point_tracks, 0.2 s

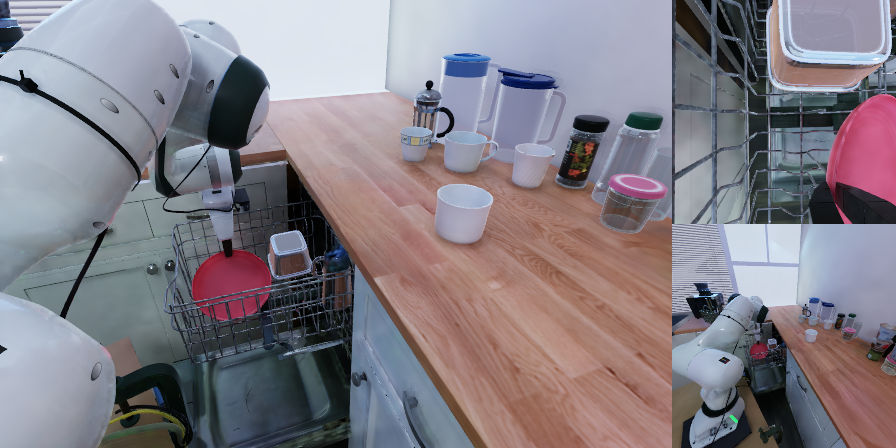R -285 72 990, 3 89 46, 33 43 -84, 7. Camera 389, -1 -85 -52
0: (221.1, 210.4, 0.934)
1: (228.6, 248.7, 1.001)
2: (229.4, 253.6, 0.978)

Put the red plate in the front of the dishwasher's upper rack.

0: (220.9, 211.4, 0.937)
1: (228.3, 249.9, 1.002)
2: (229.0, 253.7, 0.985)
